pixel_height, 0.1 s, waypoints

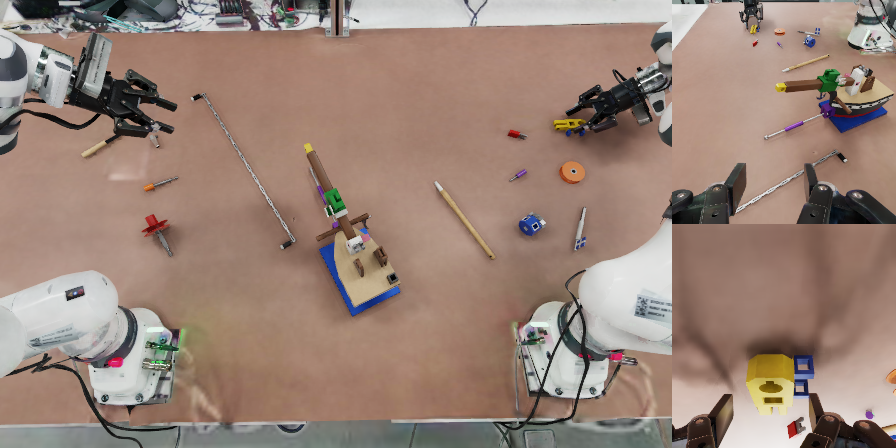R 698 1016 693, -70 70 -12, 3 -14 -99, 63. L -349 696 486, 77 63 2, 3 -1 -100, 48. Camera 1042, -1 94 34, 100 1 0

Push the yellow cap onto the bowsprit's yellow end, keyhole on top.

R572123023499500501499 L170118346500502500499
